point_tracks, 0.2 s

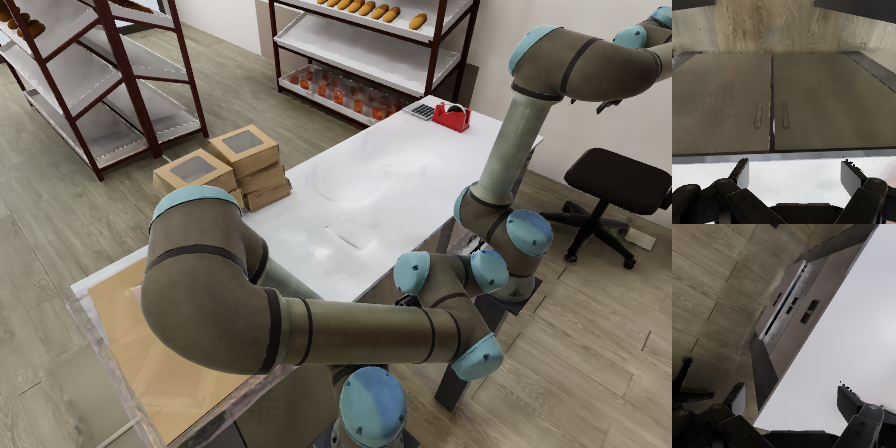R 828 -390 1275, -18 51 84, -94 -33 0, 87. L 143 197 937, -42 38 82, -70 45 -56, 88. Camera 1275, 0 -73 -68
0: (612.4, 76.9, 1.174)
1: (599.4, 112.3, 1.275)
2: (568.9, 101.6, 1.275)
10: (424.3, 293.2, 0.838)
11: (380.7, 317.4, 0.906)
12: (407.5, 292.4, 0.967)

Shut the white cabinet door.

0: (612.5, 76.9, 1.174)
1: (599.4, 112.3, 1.275)
2: (568.9, 101.6, 1.275)
10: (425.2, 292.9, 0.836)
11: (381.7, 317.1, 0.906)
12: (408.4, 292.1, 0.966)
